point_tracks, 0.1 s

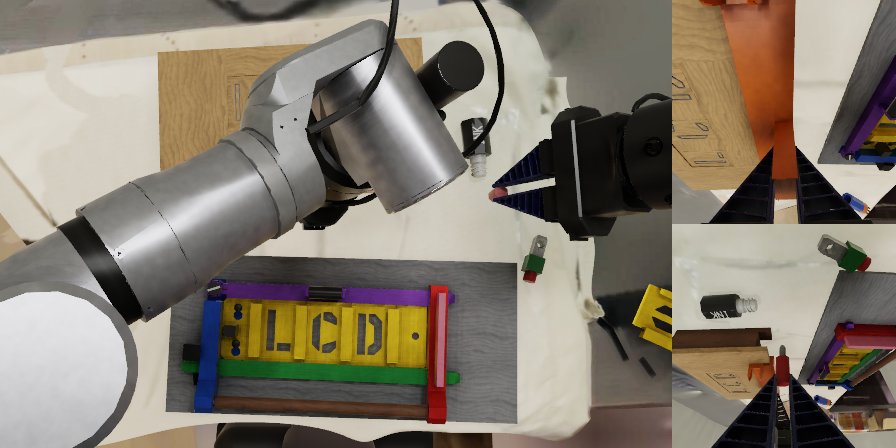R 178 -34 636, -48 11 87, 4 99 -10, 14. L -46 -47 682, -24 11 97, 5 99 -10, 18. Camera 749, 3 -10 -100
0: (601.7, 171.0, 0.532)
1: (502.4, 176.5, 0.638)
2: (504.7, 207.8, 0.635)
10: (317.0, 160.7, 0.566)
11: (296.1, 199.5, 0.680)
12: (294.6, 166.2, 0.684)

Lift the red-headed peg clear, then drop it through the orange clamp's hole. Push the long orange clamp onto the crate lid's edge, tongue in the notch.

0: (601.6, 170.8, 0.532)
1: (502.8, 182.6, 0.637)
2: (504.1, 201.2, 0.635)
10: (316.5, 158.6, 0.565)
11: (295.9, 202.4, 0.679)
12: (294.0, 159.9, 0.684)
